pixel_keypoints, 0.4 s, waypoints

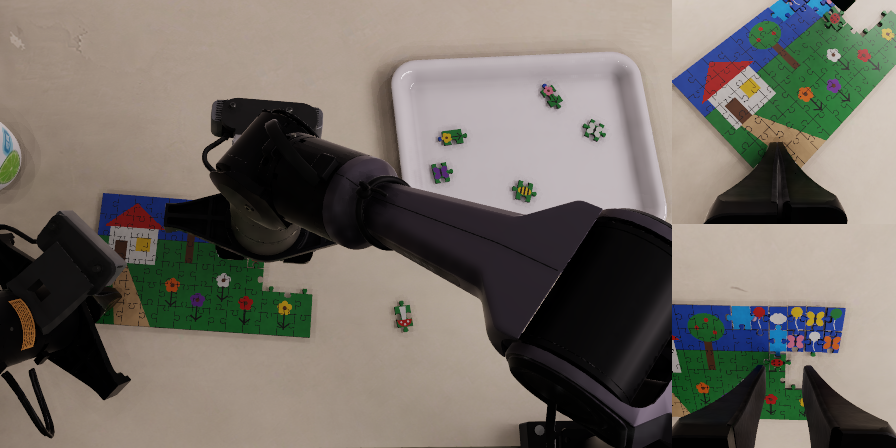R -64 18 819, -10 27 96, 99 7 8, 28. L -206 69 818, 33 -7 94, 66 73 -18, 0. Camera 836, 9 -27 -96

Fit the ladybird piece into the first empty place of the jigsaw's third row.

R603331524555412520598403522 L181654502273634503259609503
